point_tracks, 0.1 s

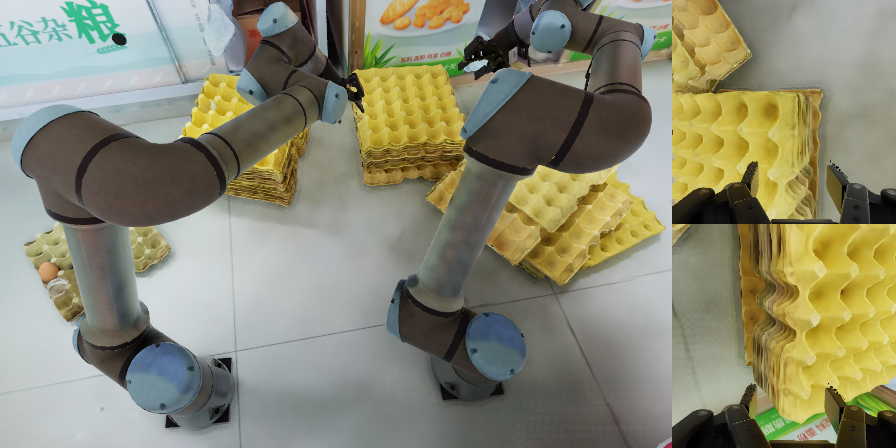R 372 -430 1105, -50 24 83, -87 -17 -47, 62. L 36 -286 1022, 51 39 77, -85 33 40, 62. Camera 962, -1 -50 -87
0: (505.7, 43.7, 1.005)
1: (479.2, 75.4, 1.125)
2: (458.4, 65.1, 1.086)
10: (325.4, 82.8, 0.930)
11: (336.4, 120.4, 1.039)
12: (363.9, 106.3, 1.006)

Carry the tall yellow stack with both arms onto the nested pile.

0: (504.1, 45.1, 1.009)
1: (477.9, 76.5, 1.128)
2: (457.1, 66.3, 1.090)
10: (326.4, 84.2, 0.934)
11: (337.3, 121.5, 1.043)
12: (364.8, 107.3, 1.010)
